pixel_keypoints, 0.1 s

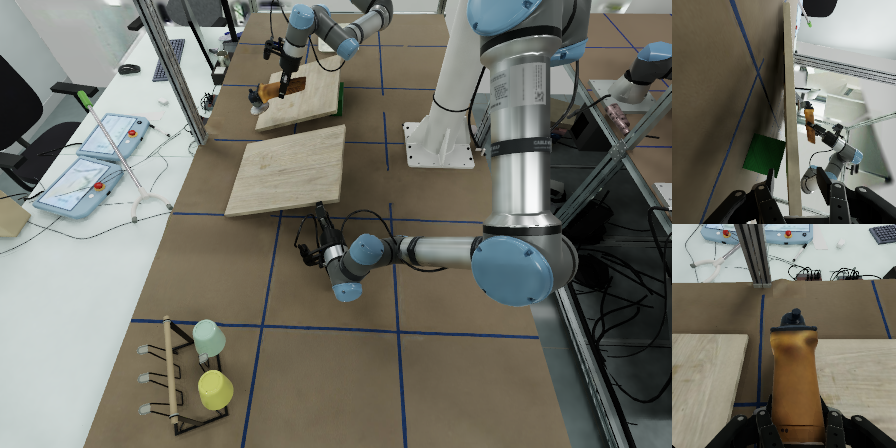R -215 -528 1369, -33 52 79, 7 -82 57, 55. L -45 -47 1115, -25 -74 63, -29 -56 -77, 56. Camera 1000, -1 -57 -82

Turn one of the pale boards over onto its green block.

R453264500446307509447300492 L493513511481460507489484513
